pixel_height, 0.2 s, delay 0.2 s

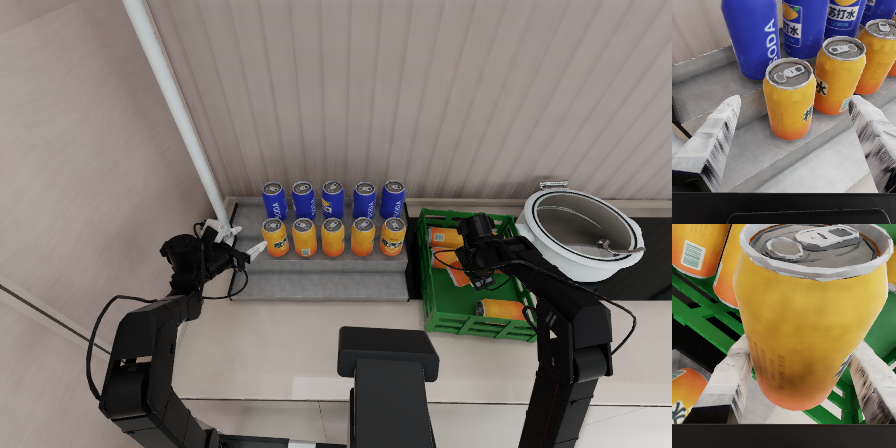R 345 688 446, 16 89 43, 38 34 -86, 66. L -225 597 488, 53 19 82, 84 3 -55, 82. Camera 843, 0 75 67, 100 1 0

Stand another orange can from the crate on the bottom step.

R450251199544467451460 L250240234495500500501
